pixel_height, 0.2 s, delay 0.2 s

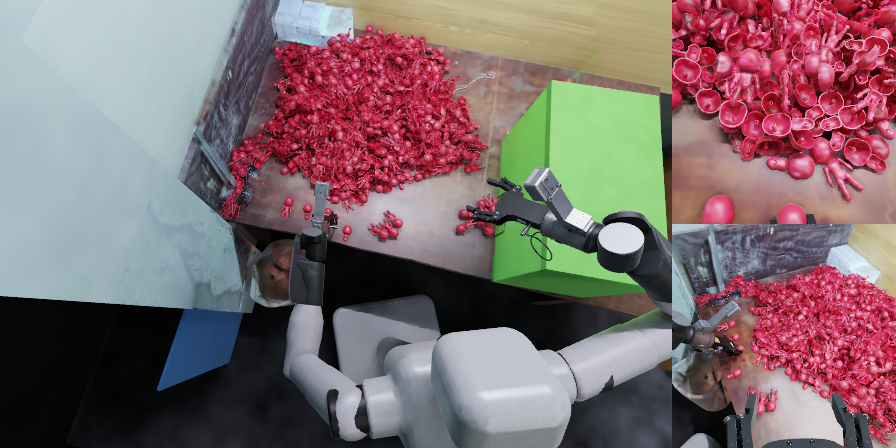R 319 731 258, -60 58 55, 64 -6 76, 70. L -33 1187 355, 13 81 57, 99 -6 -13, 27. Camera 1221, 0 97 26, 100 0 0

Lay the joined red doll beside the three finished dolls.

R483196490500500500500 L322213065503493469490
